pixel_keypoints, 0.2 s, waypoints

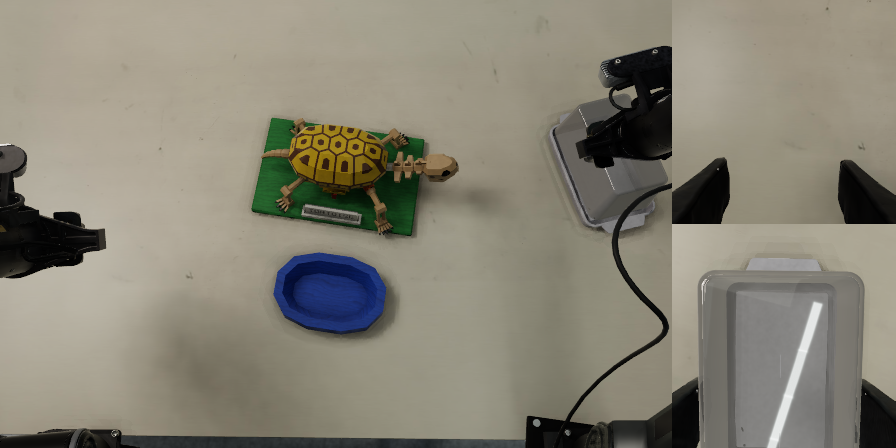R 360 -102 857, -5 7 100, 97 -23 7, 77. L -304 11 710, 1 -7 100, 100 -4 -1, 58. Camera 865, -1 -33 -94

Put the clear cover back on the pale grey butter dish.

R830352506748394505811371505 L156534500253513500176518500
